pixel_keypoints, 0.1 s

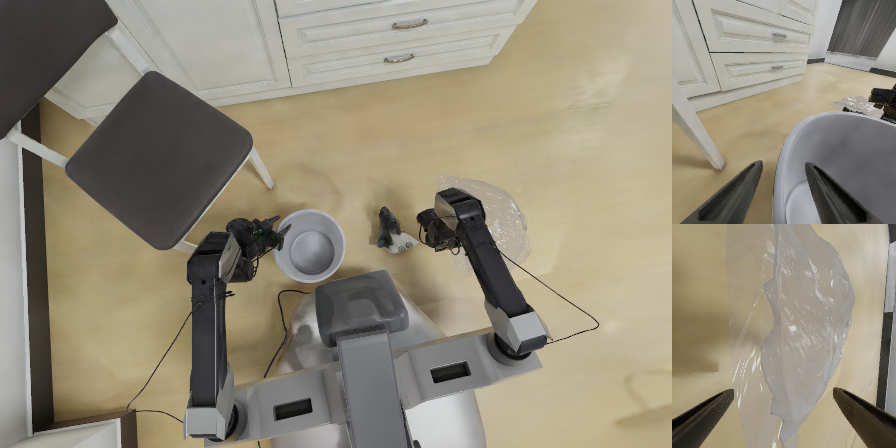R 426 67 1312, 64 11 76, 76 -25 -60, 93. L -165 -3 1161, 52 -50 69, 81 55 -20, 42. Camera 1388, 0 -18 -98

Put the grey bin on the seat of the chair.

R599513464593525472628508476 L422530514455507513441492512
